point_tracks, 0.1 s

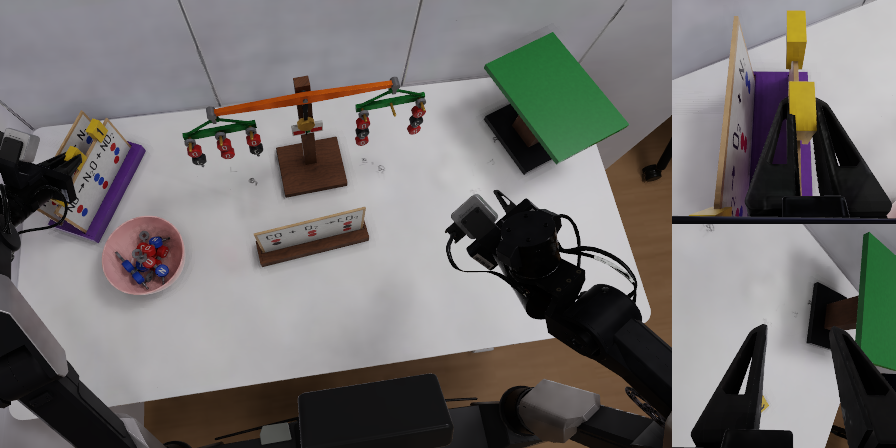R 224 -25 726, -11 -59 80, 65 -65 -39, 37. L -460 -115 862, 27 -61 74, 95 30 -10, 14. Camera 944, 0 -32 -95
0: (521.9, 259.8, 0.630)
1: (473.6, 219.4, 0.737)
2: (503.5, 193.6, 0.715)
10: (20.8, 197.9, 0.773)
11: (80.6, 161.0, 0.860)
12: (63.3, 155.5, 0.864)

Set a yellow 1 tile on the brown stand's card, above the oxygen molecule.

0: (521.9, 259.8, 0.630)
1: (473.5, 219.5, 0.737)
2: (503.8, 193.4, 0.714)
10: (14.1, 193.9, 0.757)
11: (72.0, 155.4, 0.845)
12: (61.5, 152.1, 0.847)
